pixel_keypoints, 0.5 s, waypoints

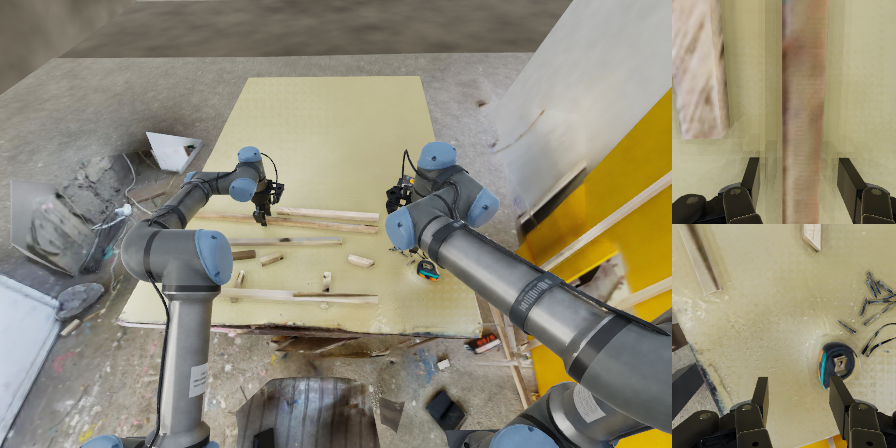R 224 55 910, 3 65 76, 38 -71 59, 43. L -280 -20 1294, 3 69 72, -15 72 -68, 54. Camera 951, -3 -65 -76

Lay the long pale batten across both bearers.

R586487500576540503581519498 L425460501430499512431490490
